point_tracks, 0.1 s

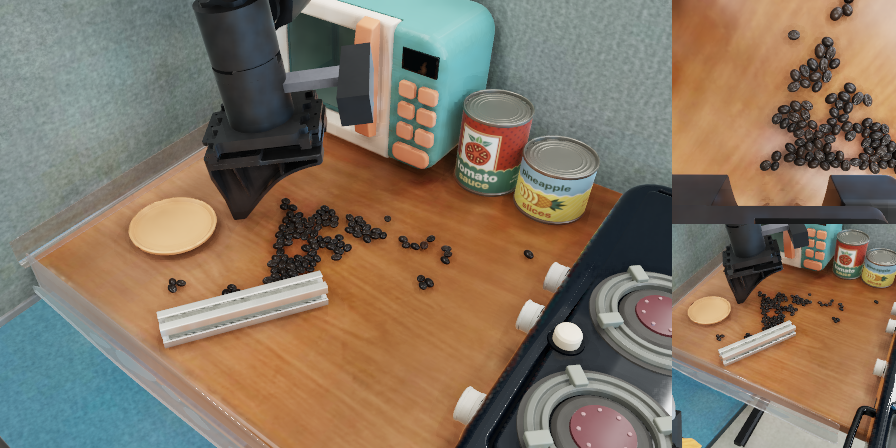R -92 -22 615, 17 75 64, -5 65 -76, 21. Camera 393, -1 -76 -65
0: (202.0, 89.8, 0.538)
1: (243.0, 187.9, 0.630)
2: (235.9, 214.9, 0.599)

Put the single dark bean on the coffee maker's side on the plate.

0: (203.7, 100.1, 0.545)
1: (242.3, 198.1, 0.635)
2: (235.2, 224.4, 0.603)
